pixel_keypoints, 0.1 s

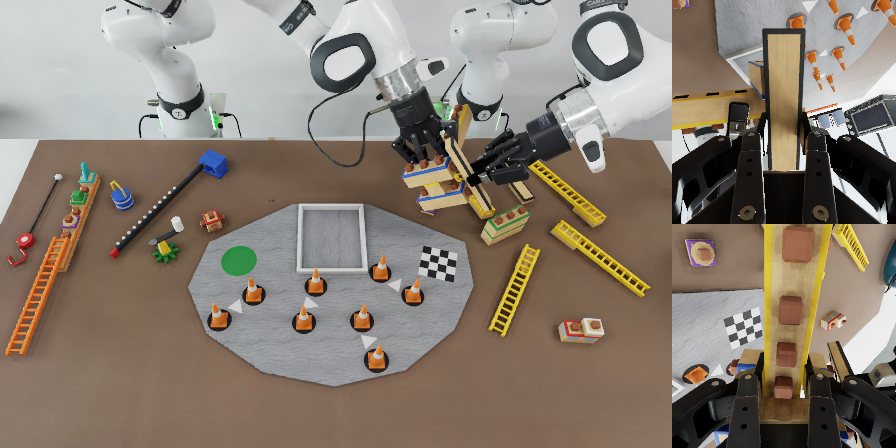R 204 -105 940, 46 81 36, 78 -17 -60, 33. L 250 -91 872, -78 41 47, -13 63 -77, 31. Camera 890, 3 -59 -81

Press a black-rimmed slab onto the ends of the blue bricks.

R580337500599420489609416510 L699385491634434513634425485
